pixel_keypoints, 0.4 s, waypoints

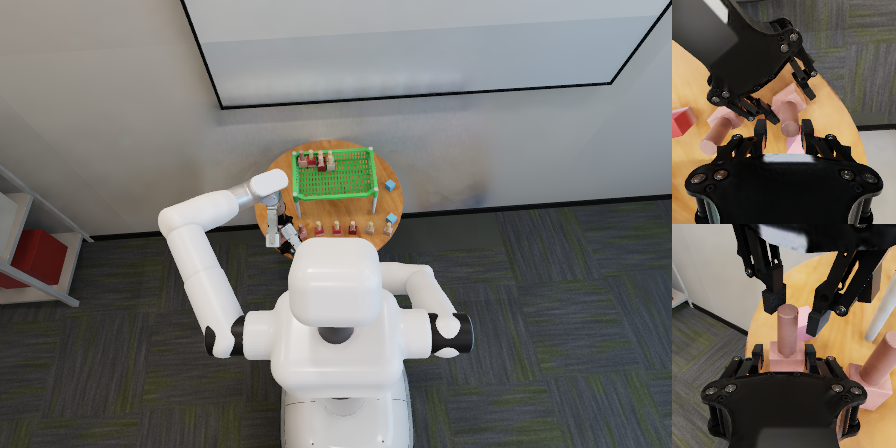R -193 53 1460, -53 -41 74, 80 -54 27, 39. L -193 15 1415, 2 48 87, -100 2 1, 28. Camera 1340, -2 -48 -88

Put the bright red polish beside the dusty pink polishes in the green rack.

R467531453447515460459504458 L427479473425503476441506474
